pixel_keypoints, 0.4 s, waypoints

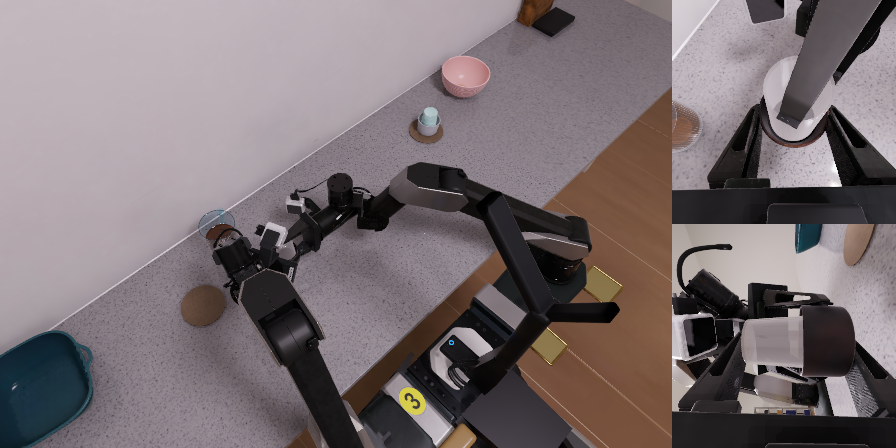R -111 57 1044, -76 54 -35, 0 55 84, 75. L -115 66 1056, 30 -33 90, 93 31 -19, 56. Camera 1024, 0 -54 -84

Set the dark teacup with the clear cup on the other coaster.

R492495500448518492452557508 L426578501464551501436537500
